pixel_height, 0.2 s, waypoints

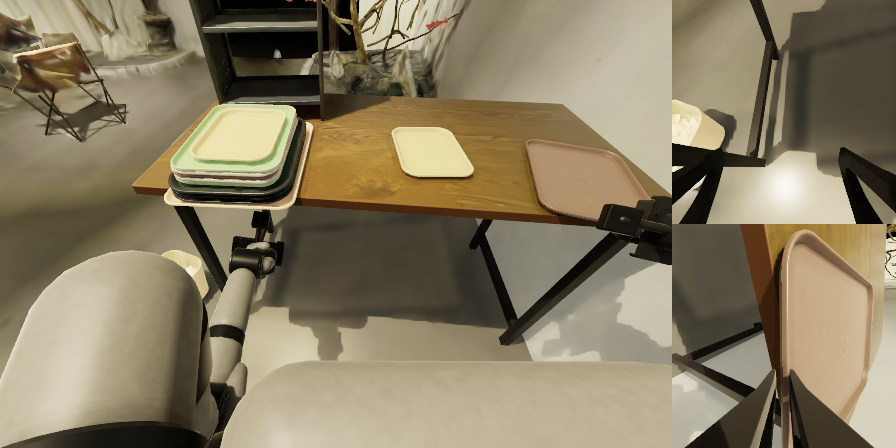R 519 364 367, -6 59 80, 22 -78 59, 10. L -220 629 521, -14 67 73, 98 19 1, 89. Base. Camera 375, 0 71 70, 100 -1 0

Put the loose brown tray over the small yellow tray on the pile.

R606220014500501500490 B500500500
